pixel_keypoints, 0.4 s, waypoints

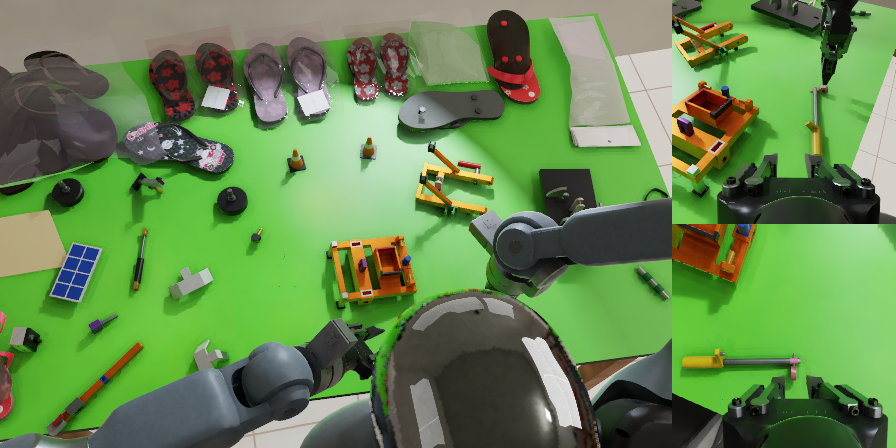R 265 165 1215, -2 47 88, 85 -45 26, 23. L 87 199 1165, 56 -5 82, 59 72 -36, 31. Camera 1206, 0 -44 -90

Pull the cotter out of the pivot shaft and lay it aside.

R662599500638645501655629499 L525702505570700504555668503
